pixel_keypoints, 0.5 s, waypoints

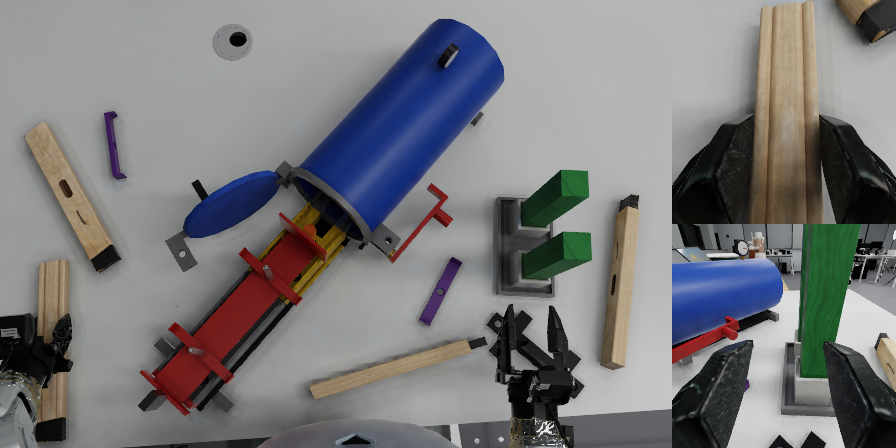R 225 105 707, 4 -97 24, 100 4 -1, 43. L -378 130 816, -6 -52 85, 100 -8 2, 35. Camera 839, 0 -23 -97

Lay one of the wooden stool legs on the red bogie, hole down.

R678795486620645492676625495 L154731413216618418183620422
